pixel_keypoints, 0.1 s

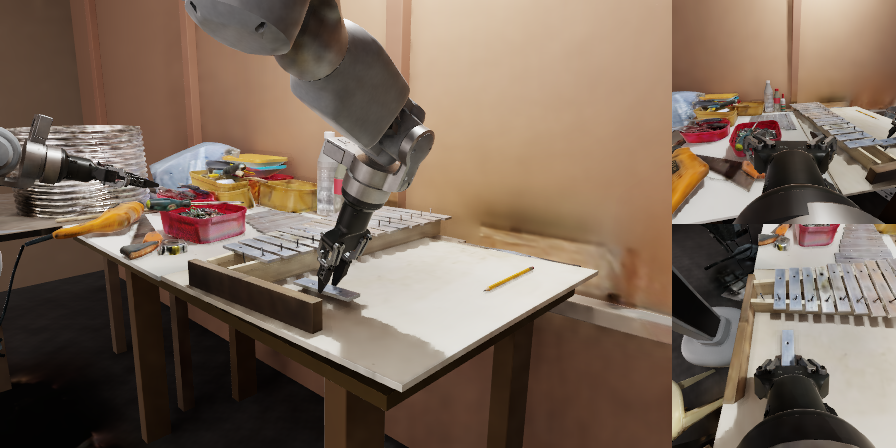R -15 103 874, -31 81 50, 68 -17 71, 29. L -400 -91 1116, 78 13 62, 59 19 -78, 102. Camera 334, 0 -97 -23

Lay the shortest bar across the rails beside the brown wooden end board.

R514504501484592507498584495
